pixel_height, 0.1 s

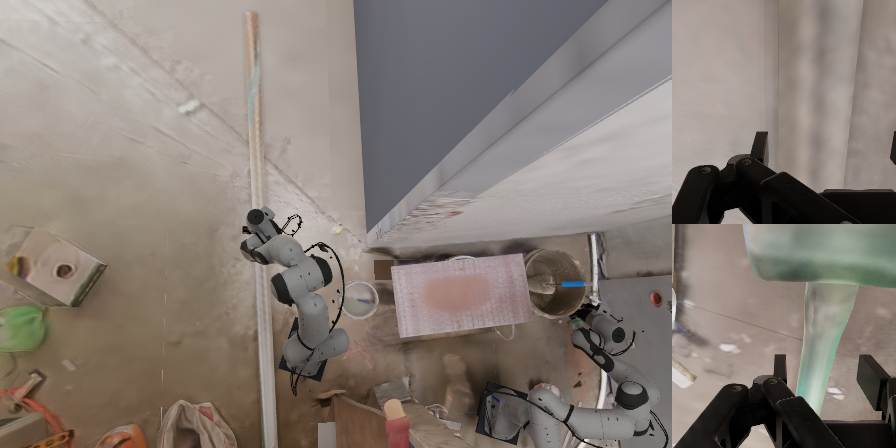R 1503 2264 3, 2 93 38, -94 15 -30, 57. L -92 2215 346, 0 100 -2, -100 0 -8, 89. Camera 2283, 12 98 17, 99 -12 0

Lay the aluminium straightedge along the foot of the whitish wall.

R574308014498501500503 L260232033502500500499
